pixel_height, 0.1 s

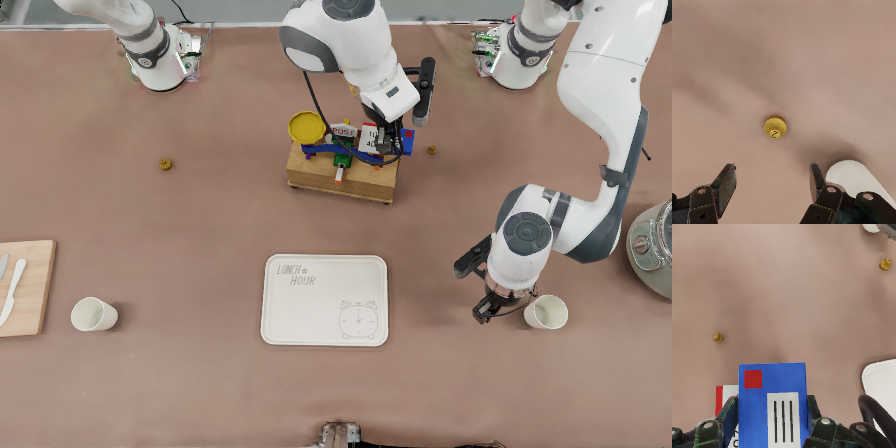R 106 765 453, 28 96 -5, -18 1 -98, 54. L 343 961 133, 16 97 -20, 79 0 61, 60. Camera 1050, -2 94 33, 100 2 0

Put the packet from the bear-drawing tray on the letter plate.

R384131266501500501460 L497309089500500500499
